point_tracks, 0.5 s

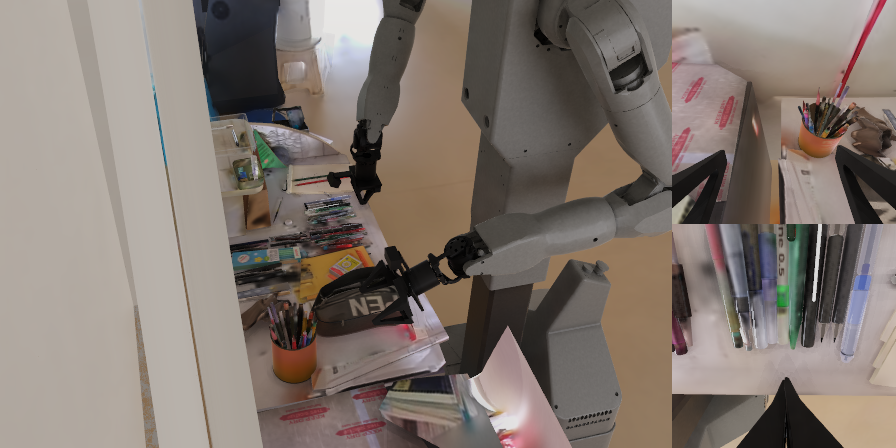R 77 -65 2350, -4 77 63, -26 -62 74, 0. L 72 164 1703, -88 47 11, -24 -62 74, 89. Base. Head -25 62. Camera 1469, 0 -77 -64
0: (366.0, 165.9, 2.274)
1: (364.3, 203.0, 2.342)
2: (362.3, 198.7, 2.357)
10: (423.8, 277.0, 1.691)
11: (364.4, 286.2, 1.744)
12: (379.0, 323.3, 1.663)
base: (0.000, 0.000, 0.000)
head: (-0.431, 1.078)

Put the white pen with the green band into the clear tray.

0: (361.6, 167.5, 2.271)
1: (360.1, 204.5, 2.340)
2: (358.0, 200.2, 2.355)
10: (423.8, 277.0, 1.691)
11: (364.4, 286.2, 1.744)
12: (379.0, 323.2, 1.663)
head: (-0.431, 1.076)
